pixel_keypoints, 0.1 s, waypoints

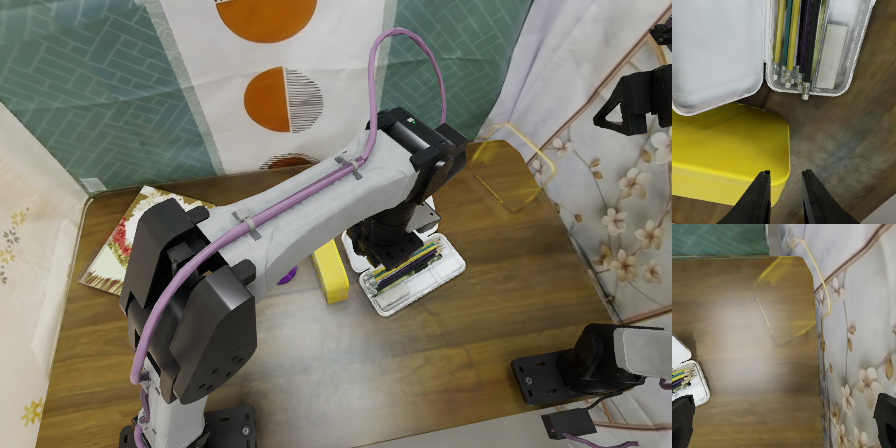R 397 -144 465, -6 -1 100, 99 -13 6, 90. L 58 51 556, -6 51 86, 59 71 -38, 16. Camera 665, 0 -47 -88

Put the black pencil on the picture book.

L567507555548577537537555534
